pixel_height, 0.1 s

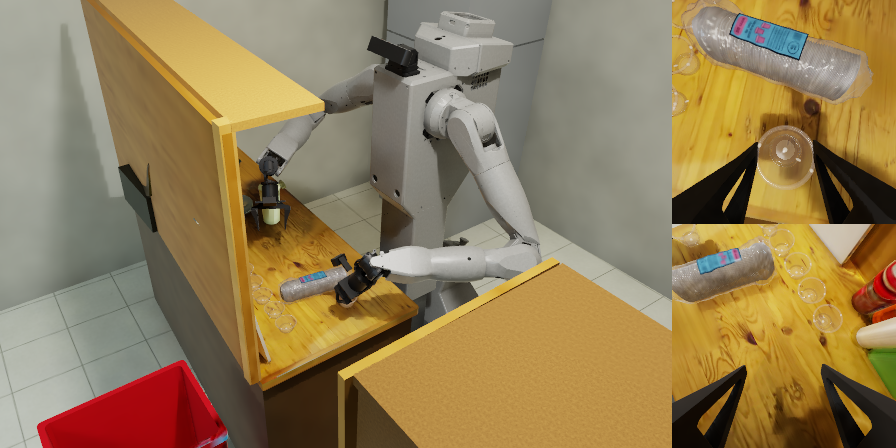R -222 1163 1685, 4 85 -53, -100 0 -8, 89. L 30 1229 1405, -36 85 38, 72 -1 69, 61. Camera 1292, 0 56 83, 100 0 0

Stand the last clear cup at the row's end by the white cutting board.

R272227129500500500501 L339299069500499502496
